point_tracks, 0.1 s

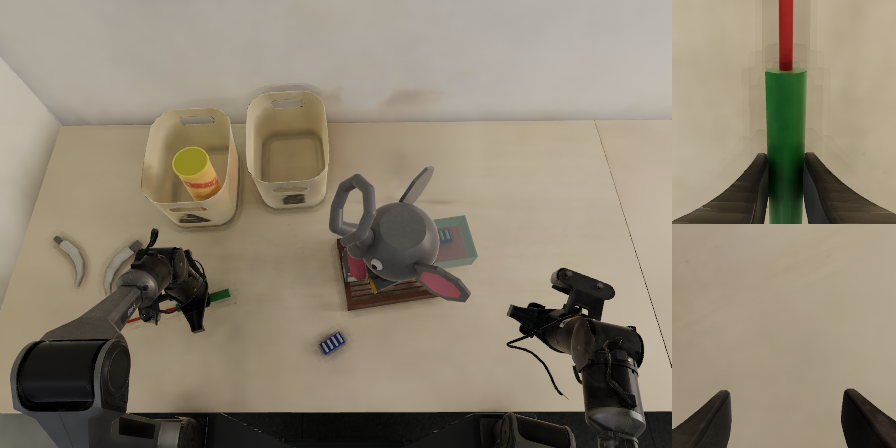R 362 175 745, 15 12 98, 92 36 -18, 57. L -276 155 890, 1 41 91, -29 -87 40, 18. Camera 915, -1 -42 -91
0: (573.3, 334.7, 0.627)
1: (524.0, 316.7, 0.752)
2: (569.1, 334.7, 0.738)
10: (182.2, 282.7, 0.781)
11: (200.4, 291.1, 0.898)
12: (203.4, 308.2, 0.883)

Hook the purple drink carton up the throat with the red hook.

0: (573.3, 334.8, 0.627)
1: (524.4, 316.8, 0.752)
2: (569.0, 334.6, 0.738)
10: (177.5, 285.4, 0.759)
11: (196.6, 292.9, 0.876)
12: (196.5, 304.2, 0.867)
